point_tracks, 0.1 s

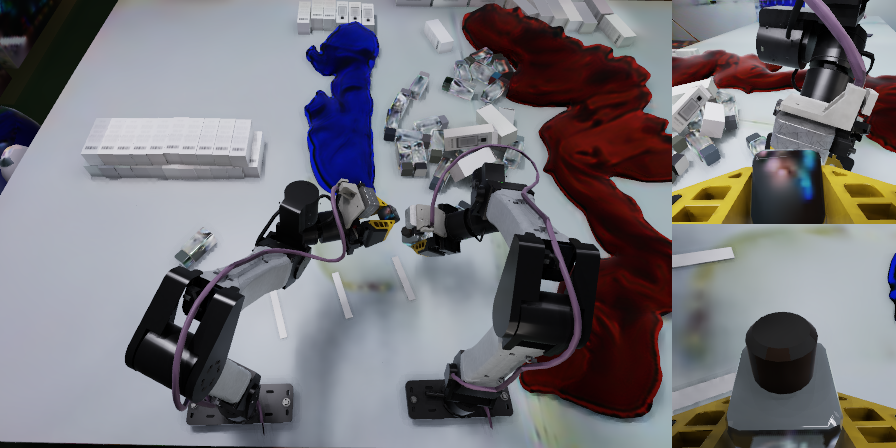R 173 28 870, -66 23 71, 2 -94 33, 34. L 94 -15 769, 95 -17 25, 27 84 -48, 31. Camera 867, 0 -52 -86
0: (466.2, 224.1, 0.784)
1: (417.1, 249.4, 0.861)
2: (415.9, 225.2, 0.879)
10: (325.1, 227.0, 0.739)
11: (390.2, 227.5, 0.756)
12: (381.3, 205.3, 0.781)

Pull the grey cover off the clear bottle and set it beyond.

0: (467.0, 228.7, 0.784)
1: (418.0, 239.4, 0.873)
2: (418.5, 230.4, 0.878)
10: (322.0, 231.5, 0.729)
11: (384.3, 220.7, 0.757)
12: (380.1, 212.4, 0.767)
